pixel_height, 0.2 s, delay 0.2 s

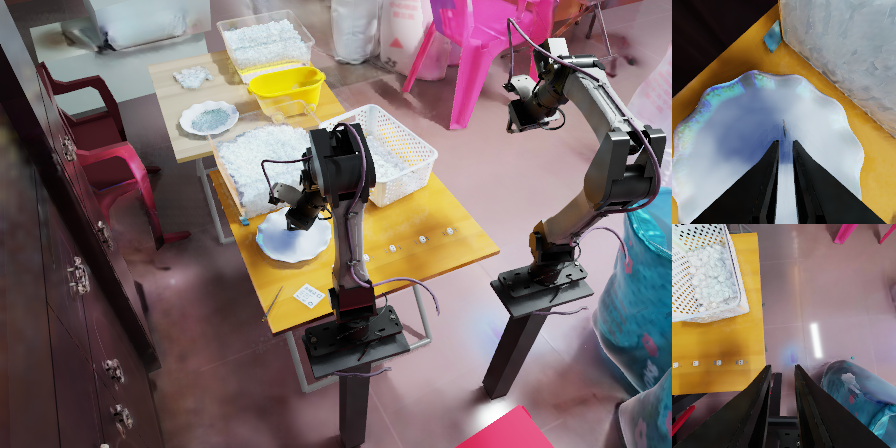R 419 732 1015, -17 87 45, 94 1 34, 23. L -116 961 920, -47 87 18, 36 0 93, 13. Camera 991, 0 72 69, 100 1 0

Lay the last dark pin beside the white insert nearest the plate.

R516128259500500500500 L289223035500499504499
